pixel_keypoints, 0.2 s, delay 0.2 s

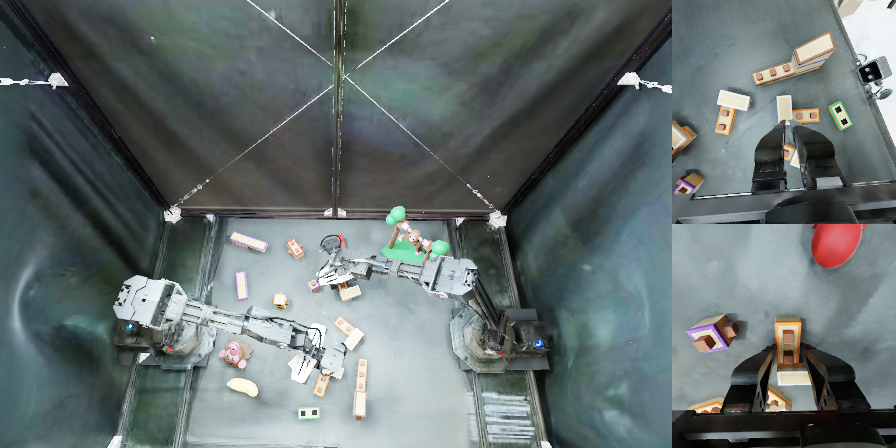R 19 200 1267, 1 46 89, 94 -30 14, 31. L -30 388 1065, 44 57 70, -37 82 -44, 2. Camera 1241, 2 -45 -89

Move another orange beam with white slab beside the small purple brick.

R506568493501587496508585493 L468685500489711502490703498
